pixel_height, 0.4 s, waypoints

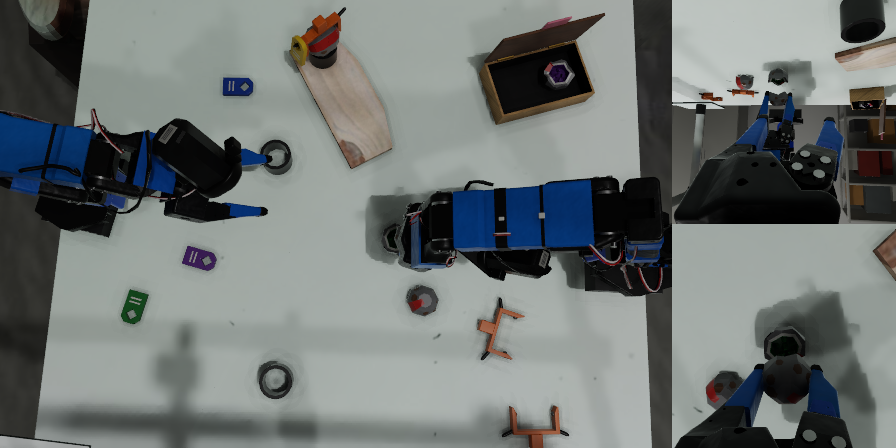R 93 666 91, -7 100 -1, 30 3 95, 35. L -86 597 131, 82 56 -12, 14 2 99, 49. Camera 722, 0 99 16, 100 0 0

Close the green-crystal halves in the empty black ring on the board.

R398236052500500495465 L254193124500500500501
